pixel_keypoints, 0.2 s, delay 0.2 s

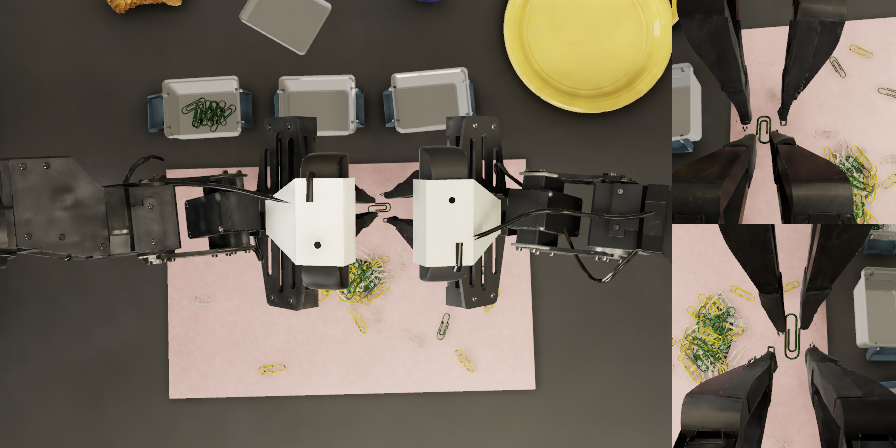R 52 -14 716, -68 -5 73, -1 -100 -8, 17. L 26 -14 708, 74 -5 67, 1 100 7, 7. Camera 862, -2 -7 -100

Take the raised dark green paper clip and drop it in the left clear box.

R698499496588528505586458505 L373465489487473494486435495
